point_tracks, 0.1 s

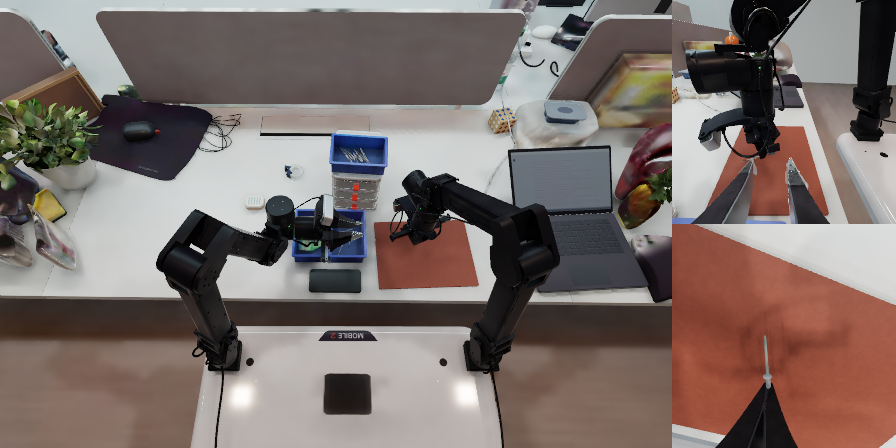R 217 49 1004, -3 51 86, 93 -30 21, 2. L 50 14 871, 100 1 1, -1 84 -54, 21. Camera 937, 0 -49 -87
0: (425.5, 219.2, 0.901)
1: (411.4, 243.0, 1.002)
2: (418.5, 240.6, 1.007)
10: (306.5, 229.4, 0.869)
11: (357.1, 237.5, 0.859)
12: (356.7, 222.8, 0.882)

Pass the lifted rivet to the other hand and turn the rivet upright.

0: (443.1, 215.5, 0.851)
1: (415.3, 239.0, 0.946)
2: (421.7, 238.3, 0.954)
10: (318.5, 228.4, 0.869)
11: (369.6, 234.8, 0.853)
12: (368.3, 224.0, 0.887)
